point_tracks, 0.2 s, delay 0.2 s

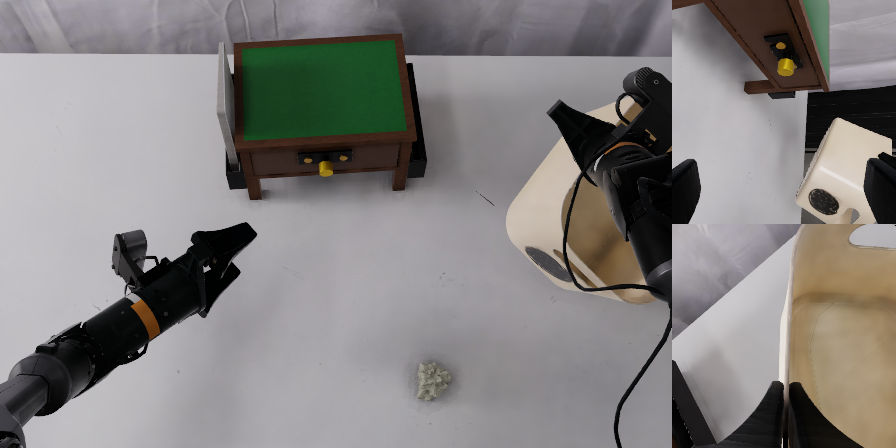R 304 -93 861, 13 -29 95, 75 65 10, 3. L -123 36 893, 68 -48 56, 31 -51 -80, 89. Camera 972, 0 -45 -89
0: (621.6, 167.0, 0.747)
1: (590.1, 137.9, 0.860)
2: (604.1, 150.7, 0.862)
10: (153.1, 307.6, 0.825)
11: (243.6, 231.0, 0.849)
12: (225.6, 274.3, 0.937)

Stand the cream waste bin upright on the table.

0: (586.3, 176.4, 0.769)
1: (569.3, 166.6, 0.886)
2: (584.6, 174.6, 0.883)
10: (152.9, 307.5, 0.825)
11: (243.6, 230.7, 0.848)
12: (225.4, 274.5, 0.937)
